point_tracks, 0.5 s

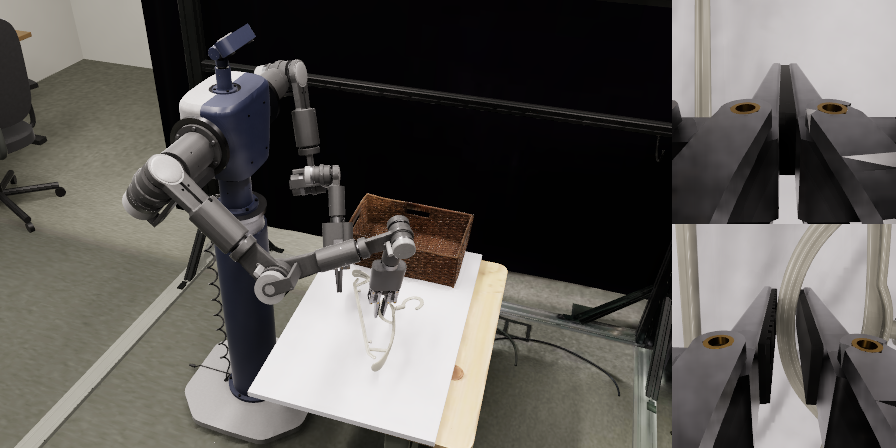R 123 251 1793, -10 74 67, 99 -1 16, 11. L 10 187 1855, 3 100 -2, -100 3 -3, 0. Camera 1297, 0 -83 -56
0: (385.5, 283.4, 1.713)
1: (373.9, 312.0, 1.790)
2: (384.4, 311.7, 1.795)
10: (338.1, 246.8, 1.857)
11: (335.8, 287.5, 1.855)
12: (342.6, 287.3, 1.855)

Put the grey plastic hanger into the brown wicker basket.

0: (384.6, 277.9, 1.698)
1: (375.9, 305.9, 1.780)
2: (382.9, 306.7, 1.780)
10: (339.5, 240.2, 1.843)
11: (336.2, 281.1, 1.841)
12: (343.0, 281.1, 1.841)
